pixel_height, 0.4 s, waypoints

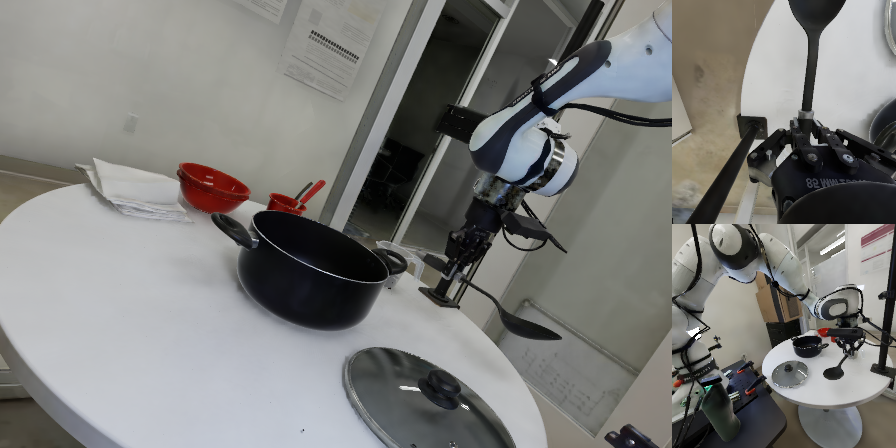R 352 215 857, -2 100 3, -79 0 -61, 26. Camera 321, 10 24 97, 92 -40 0

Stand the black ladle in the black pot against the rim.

R462269128496498497474
